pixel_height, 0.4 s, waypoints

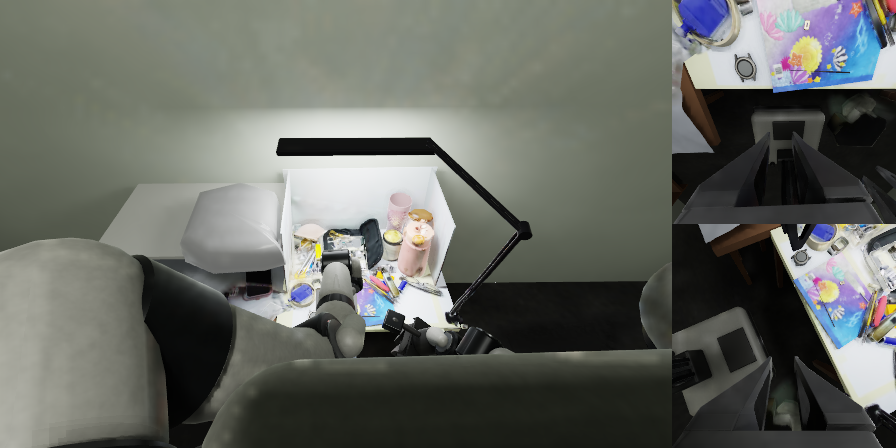R 153 759 294, -48 85 21, 39 0 92, 27. L 2 759 373, 0 100 -1, 100 0 2, 26. Base. Camera 894, 0 73 69, 100 0 0

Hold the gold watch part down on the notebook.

R397347135500501500500 L336318135500500500499 B520500499
